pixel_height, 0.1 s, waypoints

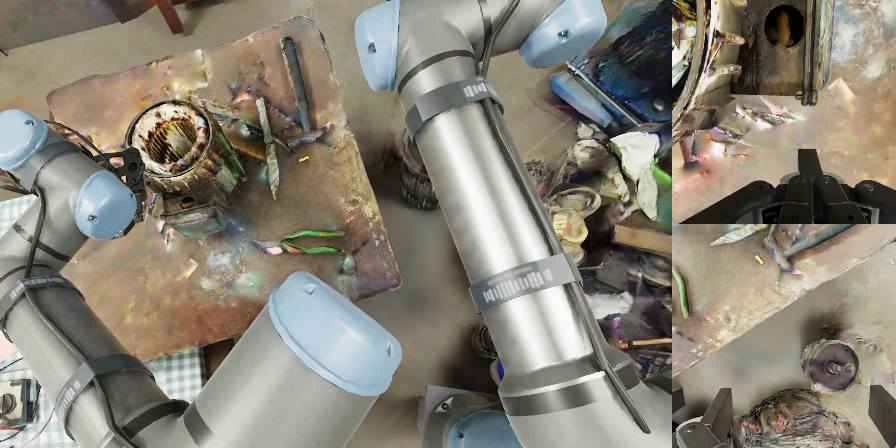R 79 613 461, -23 97 11, 26 -4 96, 87. L -439 792 278, 1 100 0, 26 0 -96, 0. Camera 975, -8 95 31, 100 8 0

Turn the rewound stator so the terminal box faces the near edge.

R422057362500501500501 L103223216500501501540
